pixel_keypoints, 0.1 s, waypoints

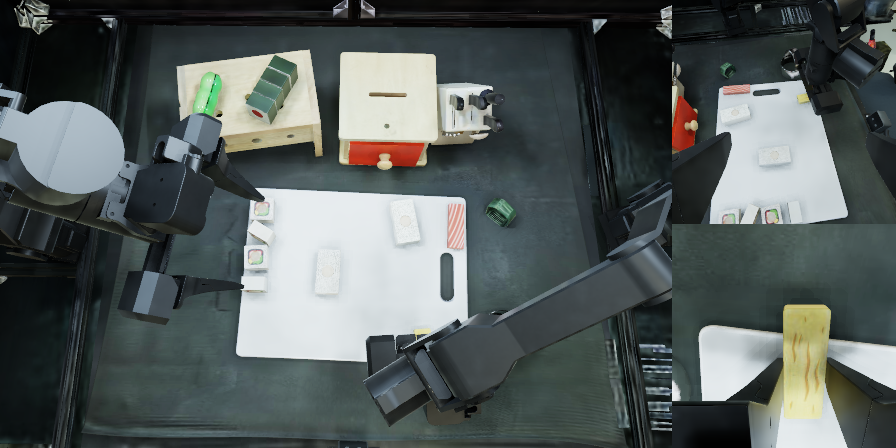R 138 197 713, 3 25 97, -100 7 1, 22. L -93 15 462, 75 30 59, -18 95 -26, 86. Camera 760, 0 -26 -97

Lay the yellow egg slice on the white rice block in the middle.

R606695481602691484579693484 L283462500
